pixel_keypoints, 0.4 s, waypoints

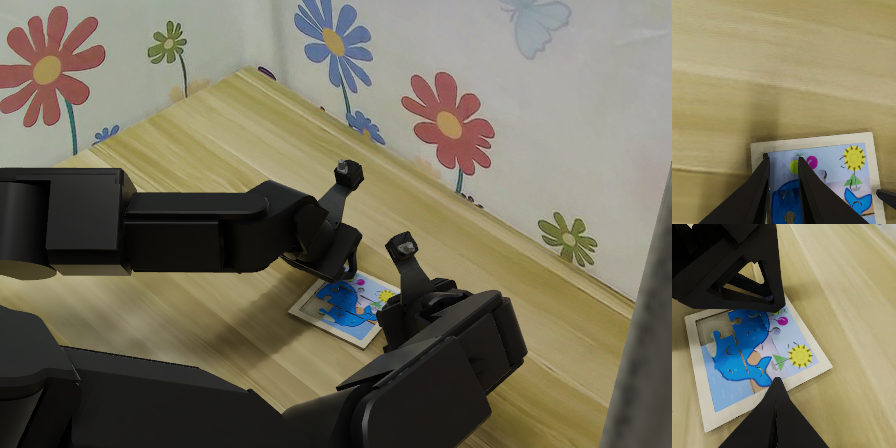R 64 108 1338, -42 -3 91, 85 -35 39, 0. L 8 54 1389, 40 40 83, 79 32 -53, 22. Camera 987, 0 -75 -66

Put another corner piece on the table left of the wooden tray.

R598680504541673504555664504 L478526494521587501493558499
